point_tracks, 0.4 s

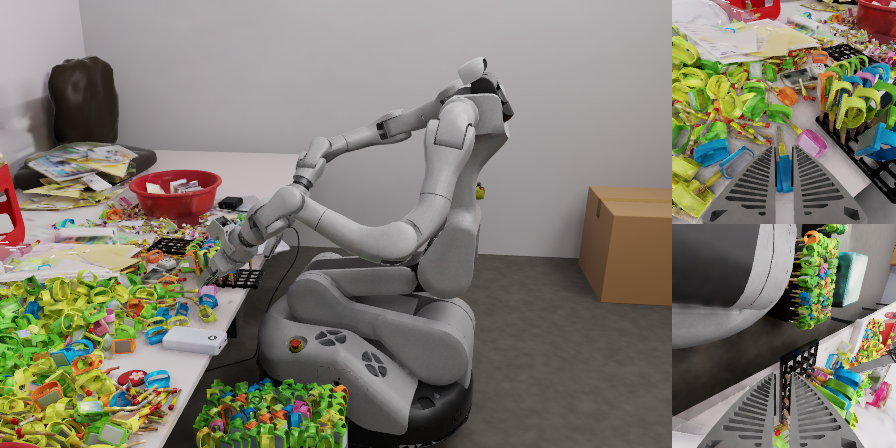R -209 88 2022, -39 84 -39, -2 -43 -90, 18. L -355 158 1776, -57 52 63, 58 -28 76, 21. Base. Camera 829, 0 -94 -34
0: (284.3, 220.0, 2.068)
1: (268.5, 255.0, 2.039)
2: (267.0, 250.2, 2.005)
10: (224.9, 261.2, 1.700)
11: (209.6, 280.2, 1.791)
12: (198.5, 285.4, 1.760)
base: (0.000, 0.000, 0.000)

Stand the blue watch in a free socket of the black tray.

0: (288.5, 223.6, 2.089)
1: (275.5, 257.9, 2.042)
2: (268.6, 250.2, 2.018)
10: (224.8, 261.7, 1.699)
11: (209.5, 280.7, 1.790)
12: (198.3, 286.0, 1.759)
